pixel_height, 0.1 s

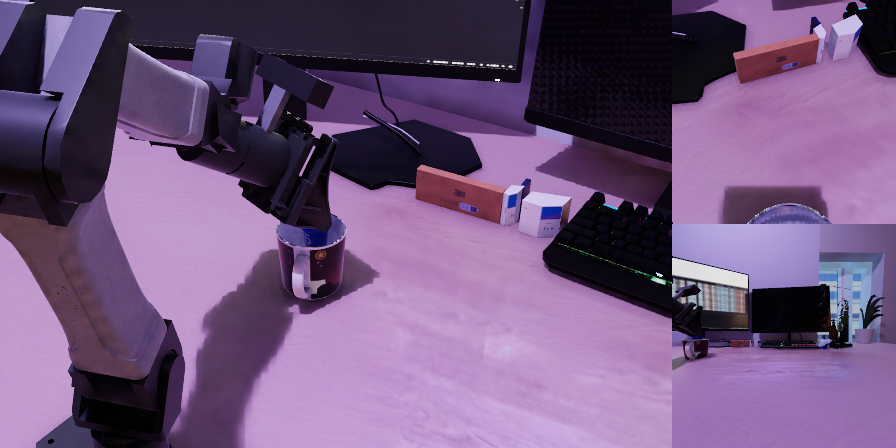R -29 518 818, 65 57 50, 61 -1 -79, 43. Camera 611, 0 54 84, 100 0 0

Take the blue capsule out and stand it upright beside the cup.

R310224084500497501500
